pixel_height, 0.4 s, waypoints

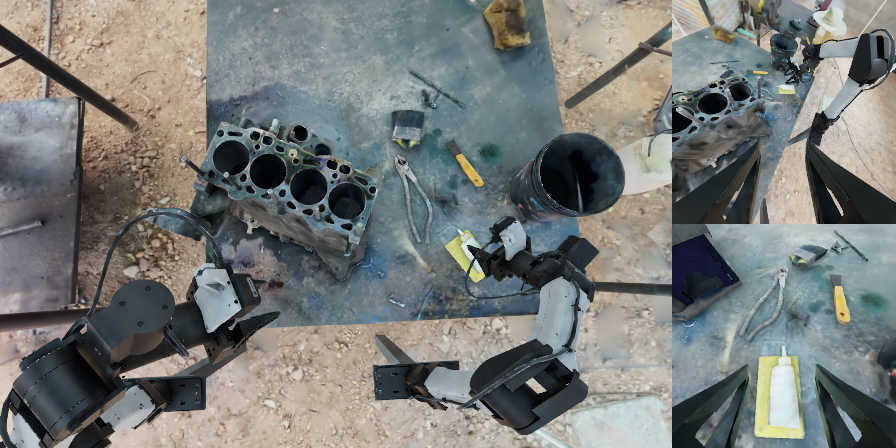R 342 885 114, -48 68 56, 80 7 60, 68. L -105 551 -15, 75 61 26, 47 -22 -85, 48. Camera 981, 0 99 17, 100 0 0

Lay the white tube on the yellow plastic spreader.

R489236119507500495501 L263301429500500500501
